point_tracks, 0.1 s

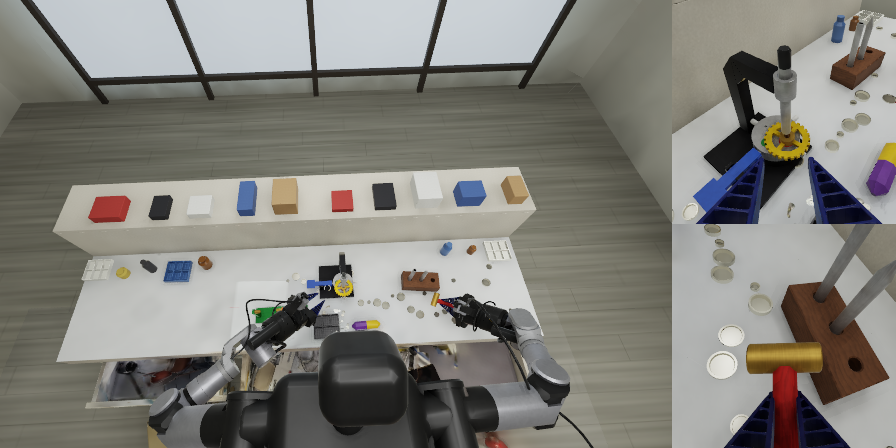R 415 306 1233, -67 -11 74, 37 -91 20, 17. L -58 267 1144, 67 -38 64, 69 63 -35, 35. Camera 1317, 0 -49 -87
0: (473.2, 312.5, 1.145)
1: (441.4, 307.2, 1.230)
2: (444.2, 298.1, 1.237)
10: (294.7, 316.8, 1.068)
11: (324.9, 303.5, 1.134)
12: (314.8, 292.7, 1.154)

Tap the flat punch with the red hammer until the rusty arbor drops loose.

0: (478.7, 313.9, 1.147)
1: (447.9, 307.0, 1.238)
2: (449.6, 302.2, 1.243)
10: (294.6, 316.8, 1.068)
11: (324.9, 303.5, 1.134)
12: (314.7, 292.7, 1.154)
